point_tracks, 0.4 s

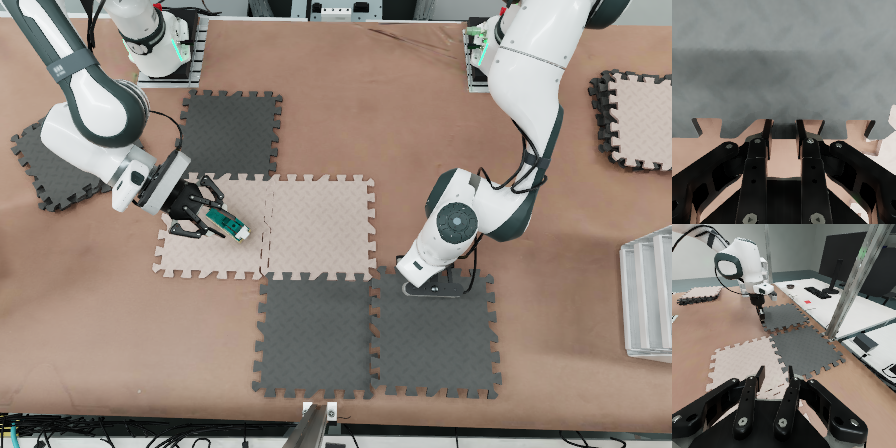R -235 3 851, 73 51 45, -41 86 -29, 42. L 208 114 1009, 1 33 94, -100 -2 2, 26. Camera 1041, -1 -32 -95
0: (172.8, 194.9, 0.797)
1: (232.0, 212.9, 0.860)
2: (217.5, 238.2, 0.842)
10: (428.7, 257.3, 0.896)
11: (409.7, 269.3, 1.010)
12: (427.9, 269.6, 1.009)

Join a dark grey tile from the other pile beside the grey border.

0: (172.7, 195.0, 0.797)
1: (232.0, 212.9, 0.860)
2: (217.5, 238.3, 0.842)
10: (426.5, 261.5, 0.903)
11: (413.1, 272.4, 1.017)
12: (421.0, 272.5, 1.017)
